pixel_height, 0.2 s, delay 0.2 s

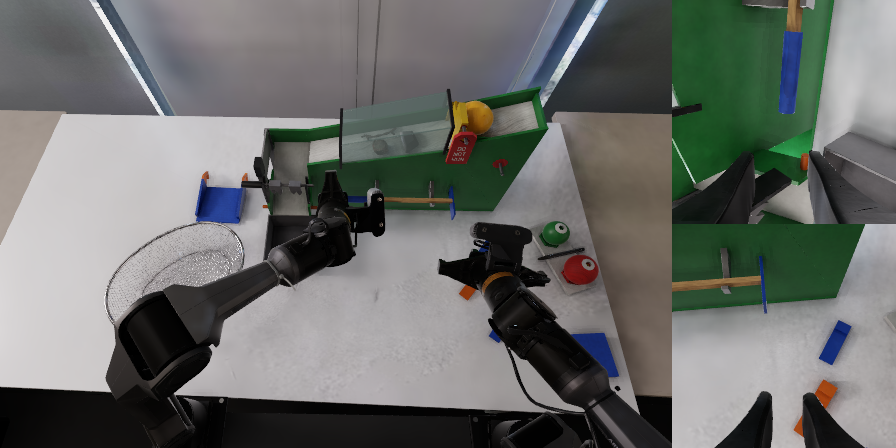R 241 661 272, 11 72 68, 99 -1 -14, 18. L -19 697 399, 0 72 69, 4 69 -72, 32. Camera 875, -2 89 46, 100 2 0

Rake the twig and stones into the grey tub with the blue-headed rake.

R481257214500500500501 L344205175503507503501
